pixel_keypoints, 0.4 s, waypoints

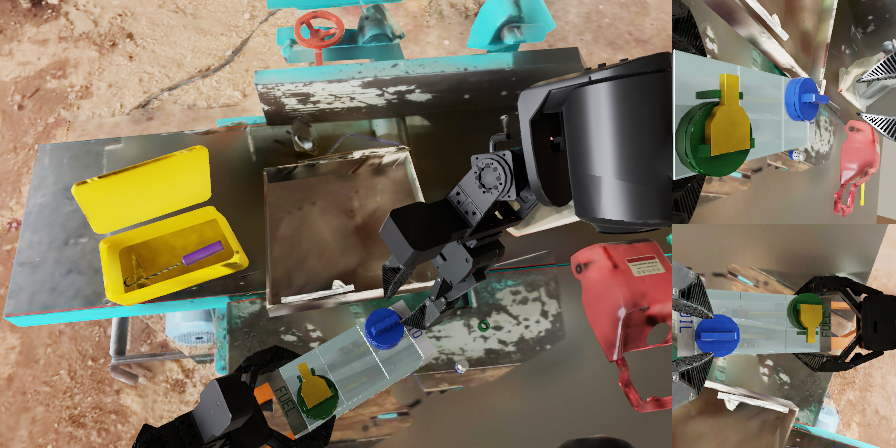R 81 105 644, -37 62 70, -49 -76 42, 33. L -16 225 705, 75 -13 65, 49 76 -42, 86. Camera 757, 0 -48 -88

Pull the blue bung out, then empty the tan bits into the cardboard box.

R597567547564669540541615542 L415788500500771512478708488
